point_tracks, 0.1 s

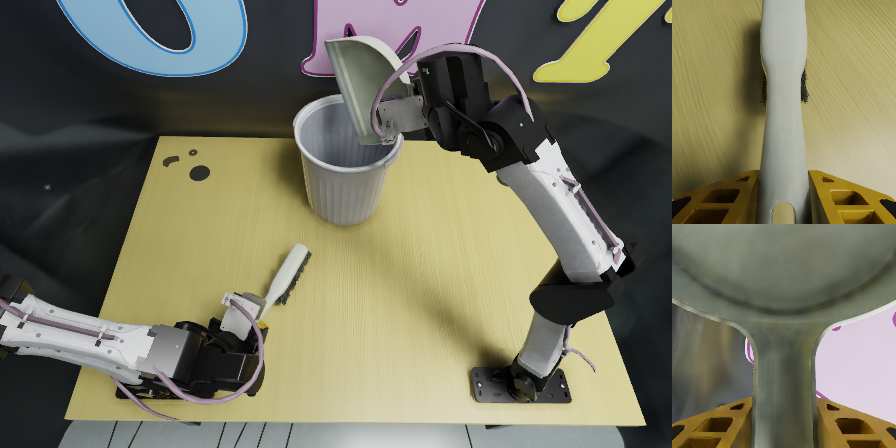R 161 -231 659, 1 -58 81, -34 -77 -54, 27. L -166 201 785, 30 -21 93, 91 37 -21, 22. Camera 882, 2 -53 -85
0: (446.1, 112.8, 0.561)
1: (433.4, 101.1, 0.672)
2: (427.6, 74.7, 0.646)
10: (219.5, 354.6, 0.673)
11: (262.8, 327.8, 0.780)
12: (245.0, 319.1, 0.789)

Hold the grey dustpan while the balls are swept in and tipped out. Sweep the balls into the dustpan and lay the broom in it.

0: (446.4, 109.3, 0.563)
1: (435.4, 88.9, 0.664)
2: (432.3, 77.8, 0.654)
10: (219.4, 354.6, 0.673)
11: (258.0, 325.5, 0.783)
12: (249.5, 321.4, 0.787)
